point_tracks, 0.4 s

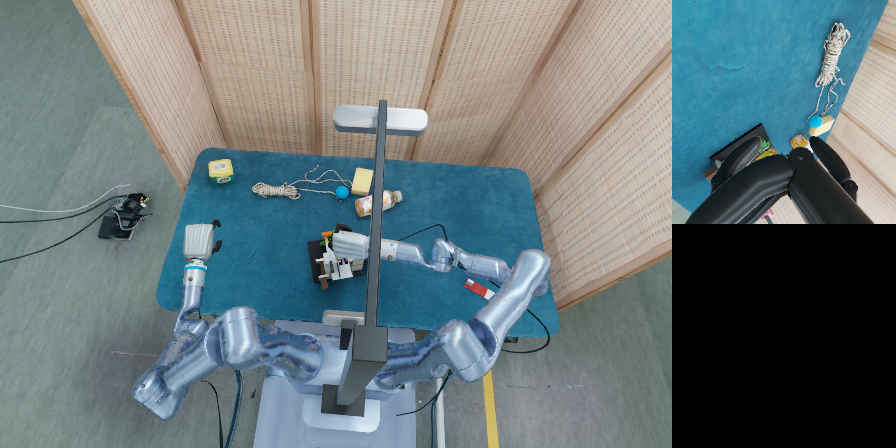R 21 37 1155, -9 1 100, -98 17 -10, 18, tips -29 100 107, -50 114 132, -53 87 95, -55 85 65, -70 83 53. L -365 33 1199, 50 -10 86, 0 -99 -12, 41, tips 23 97 121, 45 126 140, 38 76 82, 48 74 63, 62 70 51. Camera 1297, 2 -47 -88
0: (348.0, 237.2, 1.035)
1: (349.1, 235.2, 1.156)
2: (336.8, 237.4, 1.153)
3: (-0.029, 0.100, 0.107)
4: (-0.050, 0.114, 0.132)
5: (-0.053, 0.087, 0.095)
6: (-0.055, 0.085, 0.065)
7: (-0.070, 0.083, 0.053)
10: (187.0, 239.8, 1.096)
11: (218.6, 224.7, 1.196)
12: (219.3, 244.1, 1.203)
13: (0.023, 0.097, 0.121)
14: (0.045, 0.126, 0.140)
15: (0.038, 0.076, 0.082)
16: (0.048, 0.074, 0.063)
17: (0.062, 0.070, 0.051)

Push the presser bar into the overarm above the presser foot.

0: (348.2, 238.2, 1.039)
1: (346.4, 236.7, 1.160)
2: (339.9, 237.8, 1.158)
3: (-0.029, 0.100, 0.108)
4: (-0.050, 0.114, 0.131)
10: (187.0, 239.8, 1.096)
11: (218.6, 224.3, 1.195)
12: (219.4, 244.5, 1.203)
13: (0.023, 0.097, 0.120)
